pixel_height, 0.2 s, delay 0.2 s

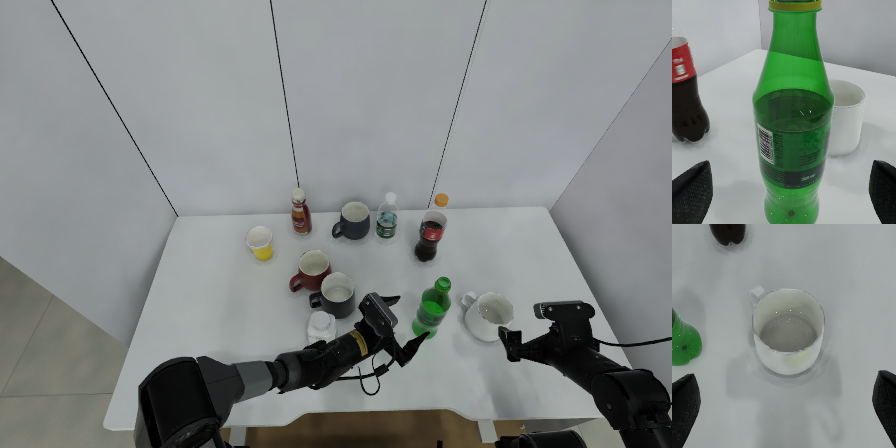R 359 651 255, -5 73 68, 100 1 7, 98. L 138 690 301, 81 28 51, 53 0 -85, 88. Camera 844, -2 78 63, 100 2 0

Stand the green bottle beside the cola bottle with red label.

R531331196501500500501 L411317158501500498501
